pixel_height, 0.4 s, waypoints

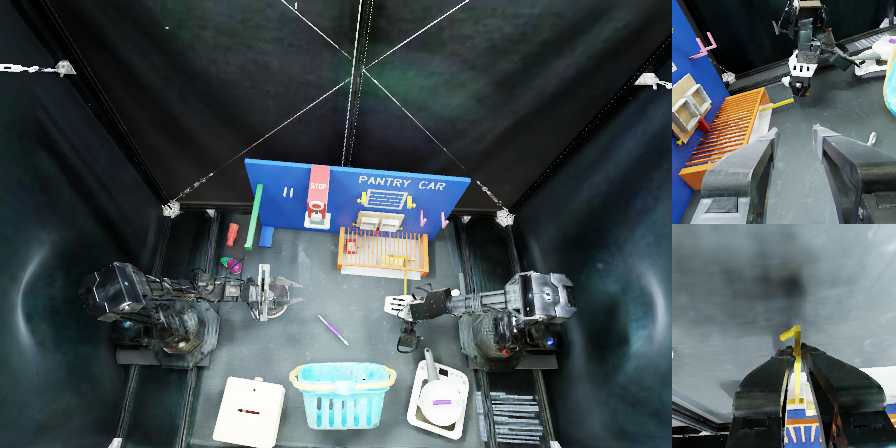R 274 1215 332, 5 94 33, -99 0 15, 4. L -55 1061 313, 100 5 0, -1 27 -96, 25. Camera 1244, 4 89 45, 100 -5 0

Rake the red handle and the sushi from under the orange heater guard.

R407320030498500500496 L299293183500500500501
